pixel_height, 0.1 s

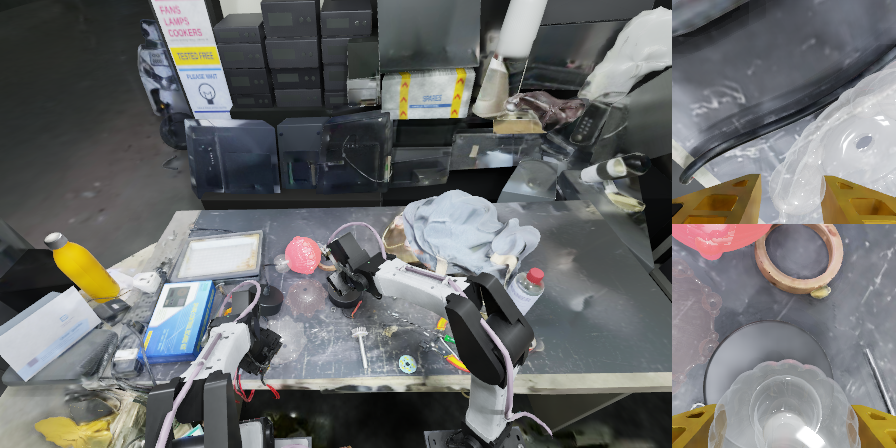R 4 719 510, -19 79 58, 81 -22 55, 52. L -195 803 317, 11 98 17, 48 -20 85, 26. Camera 842, -2 71 70, 100 3 0

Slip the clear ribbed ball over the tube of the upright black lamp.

R346275118500501500493 L270358039500500500501
